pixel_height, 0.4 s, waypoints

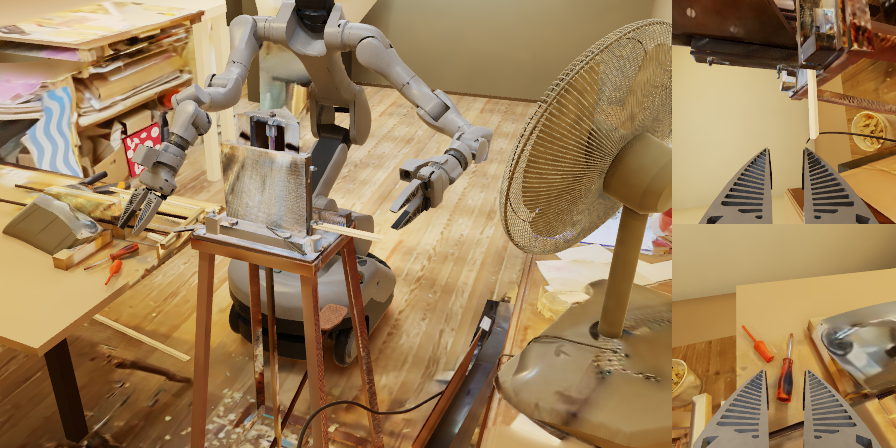R -534 762 1472, -45 70 -55, -79 -1 62, 49. L 142 664 1335, -61 23 -76, 11 97 21, 43. Base. Camera 825, 0 46 89, 100 0 0

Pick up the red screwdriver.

R131231053500500499501 L397217161500500500502 B500500500
